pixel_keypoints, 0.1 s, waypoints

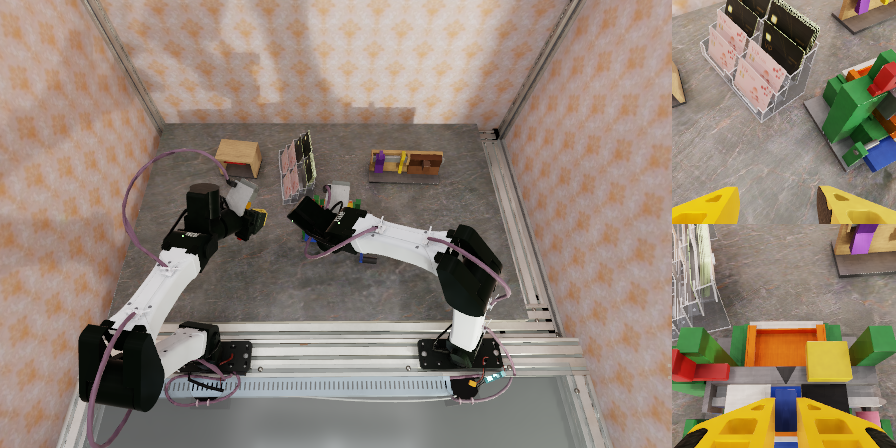R -1 -28 937, 6 -33 94, 99 10 -3, 10. L -204 -36 912, 41 -32 85, 86 45 -25, 38. Camera 953, 1 -49 -87

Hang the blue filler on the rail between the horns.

R496513517496488515504489515 L386501501429487499409470502
